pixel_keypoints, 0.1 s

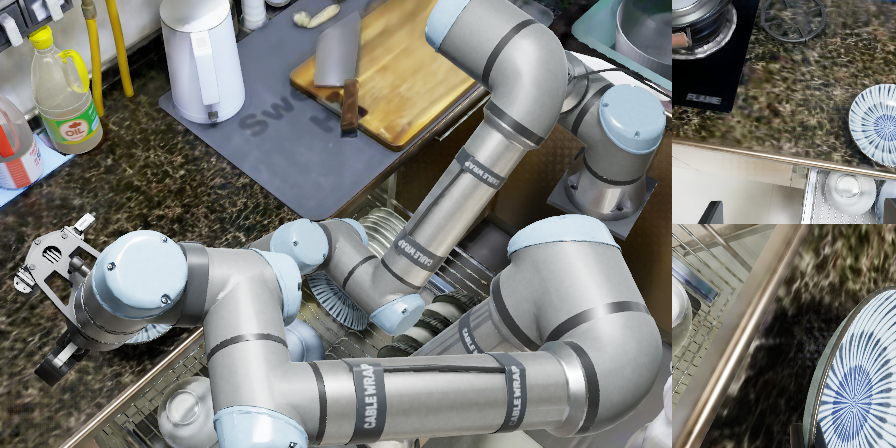R -258 138 1468, -69 35 63, -71 -49 -51, 7. L -299 133 1034, -42 29 86, 55 -67 50, 88. Camera 1337, 0 -58 -81

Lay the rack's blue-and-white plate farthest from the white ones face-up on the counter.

R381588505343625504334617506
